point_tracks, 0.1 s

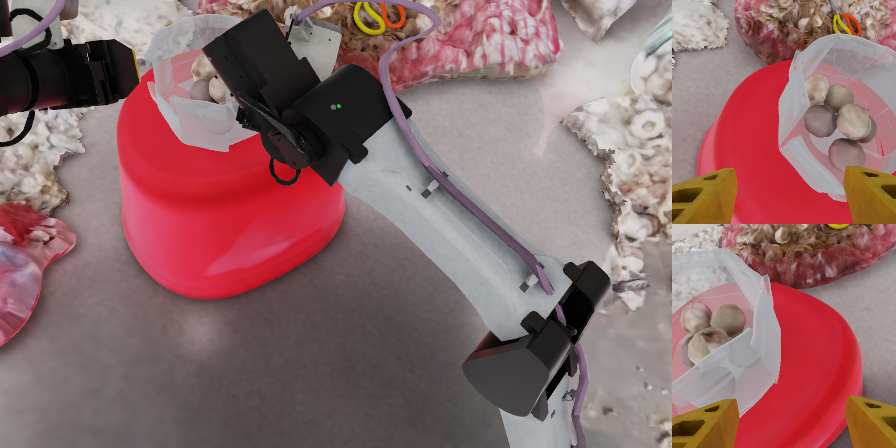R -56 -146 633, -10 -36 93, 95 24 19, 55. L -269 -178 607, 23 -34 91, 97 -2 -25, 55. Camera 870, 6 -48 -88
0: (291.5, 120.3, 0.522)
1: (258.9, 93.5, 0.626)
2: (319.5, 111.0, 0.640)
10: (23.1, 79.7, 0.498)
11: (131.4, 66.8, 0.598)
12: (75.3, 72.9, 0.617)

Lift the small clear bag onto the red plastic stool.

0: (325.0, 127.8, 0.472)
1: (280.7, 89.8, 0.572)
2: (349.4, 112.8, 0.590)
10: (-9.9, 92.9, 0.467)
11: (112.1, 76.0, 0.566)
12: (50.1, 81.2, 0.586)
